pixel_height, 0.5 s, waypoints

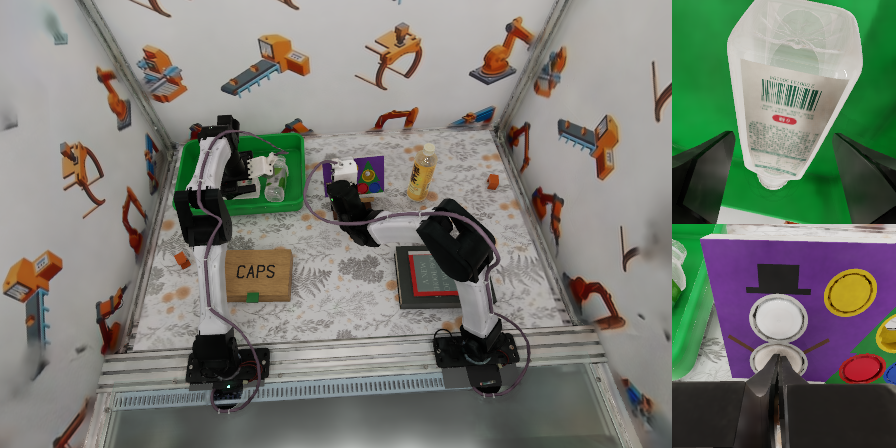R -9 846 642, -14 27 95, 99 0 15, 0. L -349 900 703, -2 98 17, 16 18 -97, 81. Camera 950, -2 85 52, 100 2 0

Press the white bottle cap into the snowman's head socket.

R343194114498500499500 L232176087500501500501
